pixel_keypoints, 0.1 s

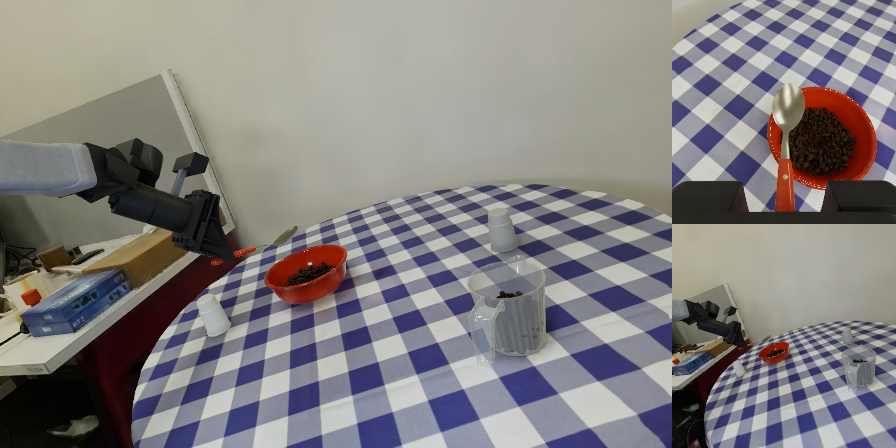R -195 59 705, 73 31 60, 63 1 -78, 15. Camera 339, -30 -90 -31

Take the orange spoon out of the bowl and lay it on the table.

R320532564385544547389546564
